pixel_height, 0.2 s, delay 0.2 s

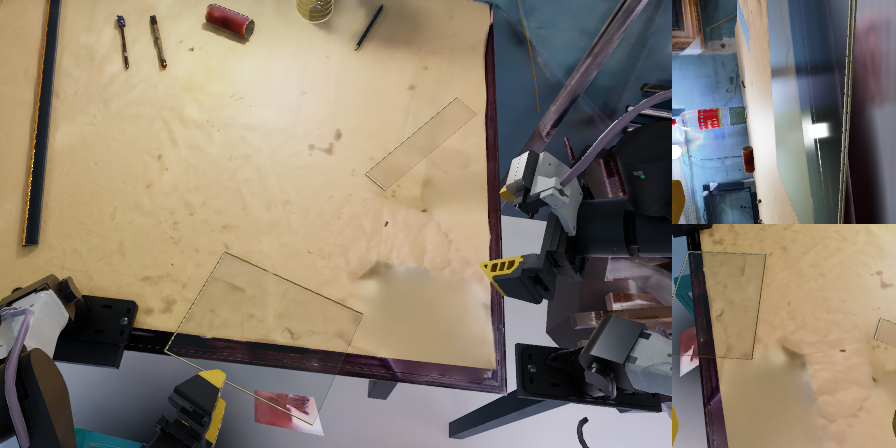R 198 534 261, -72 63 28, 35 -1 94, 93. L -153 784 119, 51 27 82, -14 96 -23, 94. Camera 820, 2 89 45, 100 -2 0

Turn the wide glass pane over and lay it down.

R501233281500499500501 L220400041499504495500
